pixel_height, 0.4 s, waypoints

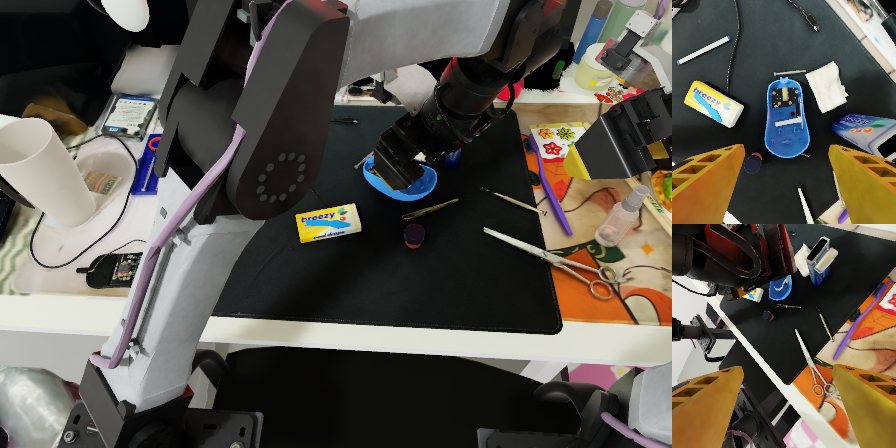R 253 371 339, -58 79 19, 73 40 56, 88. L 88 453 427, -21 94 28, 74 -3 67, 85. Camera 544, -3 81 58, 100 4 0

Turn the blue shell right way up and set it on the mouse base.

R596158173500500500499 L421162083498497504499
